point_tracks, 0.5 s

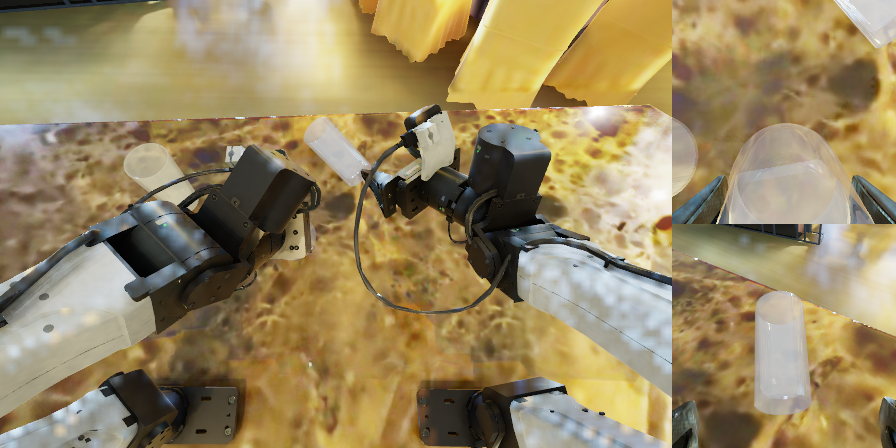R 84 -97 493, -57 -49 66, 79 -55 27, 89. L -80 -3 472, 10 -16 98, 99 -4 -11, 59. Camera 544, 1 -40 -92
0: (453.3, 194.8, 0.414)
1: (363.2, 179.4, 0.478)
2: (415.8, 144.1, 0.507)
10: (253.1, 238.9, 0.355)
11: (308.4, 221.0, 0.468)
12: (256.4, 223.0, 0.477)

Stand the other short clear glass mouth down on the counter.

0: (440.1, 199.5, 0.440)
1: (357.6, 189.6, 0.511)
2: (406.6, 155.0, 0.539)
10: (252.0, 242.8, 0.361)
11: (301.9, 223.6, 0.476)
12: (254.6, 224.5, 0.481)
